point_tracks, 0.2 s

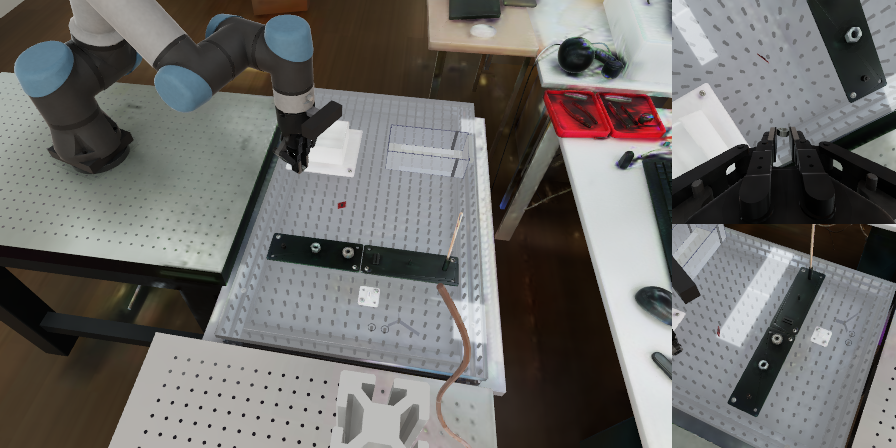R -77 -133 921, 0 62 79, -59 63 -50, 14. Camera 751, 0 -62 -78
0: (296.2, 117.2, 0.827)
1: (305.1, 158.2, 0.929)
2: (295.1, 167.0, 0.912)

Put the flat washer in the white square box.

0: (312.6, 83.4, 0.893)
1: (316.4, 126.0, 0.994)
2: (313.8, 131.5, 0.982)
